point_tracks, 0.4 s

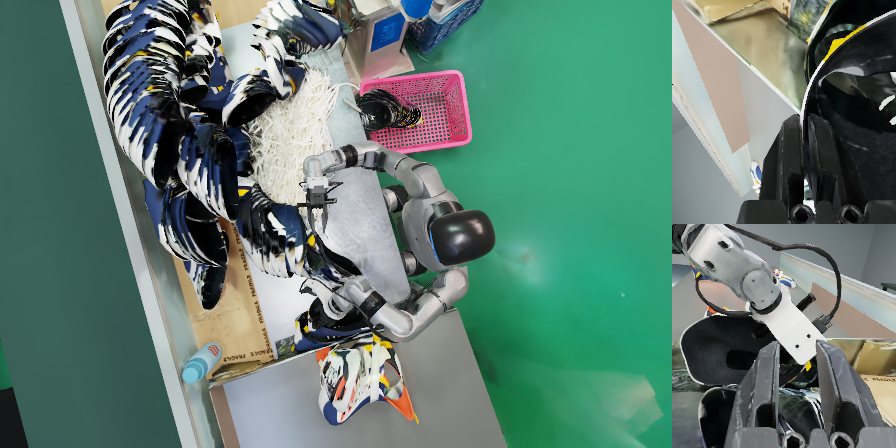R -45 13 1052, 9 97 -21, -99 7 -12, 21. L -59 291 1151, -49 59 64, 61 -28 74, 4. Camera 1322, 0 -4 -100
0: (315.1, 185.4, 1.077)
1: (326.6, 228.6, 1.055)
2: (311.1, 229.7, 1.050)
10: (336.1, 306.1, 1.074)
11: (318.2, 323.6, 1.160)
12: (312.6, 327.6, 1.142)

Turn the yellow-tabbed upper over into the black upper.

0: (315.1, 185.4, 1.077)
1: (326.7, 228.6, 1.055)
2: (310.9, 229.7, 1.050)
10: (335.6, 305.8, 1.088)
11: (316.1, 323.5, 1.170)
12: (311.9, 326.9, 1.154)
